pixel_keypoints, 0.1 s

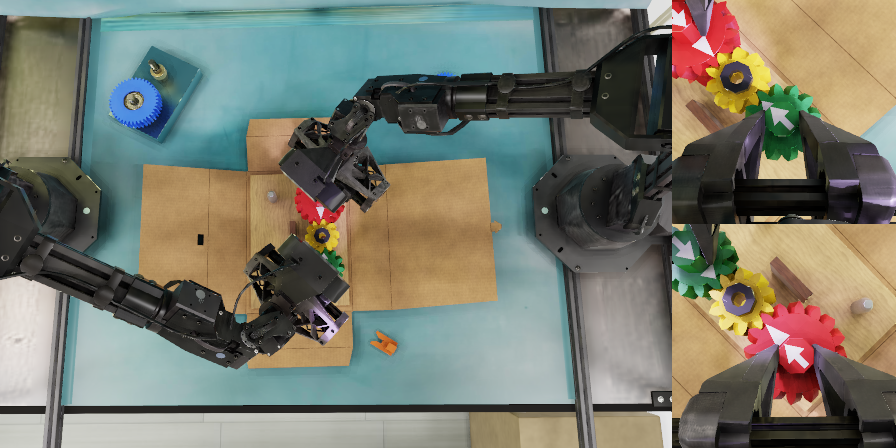R -22 -46 744, -33 50 80, -74 -66 11, 24. L -22 70 723, 43 -34 83, 74 67 -11, 24. Camera 823, 0 -18 -98

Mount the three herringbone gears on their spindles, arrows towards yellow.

R512385514491464515482451511 L444627511490576512480563508
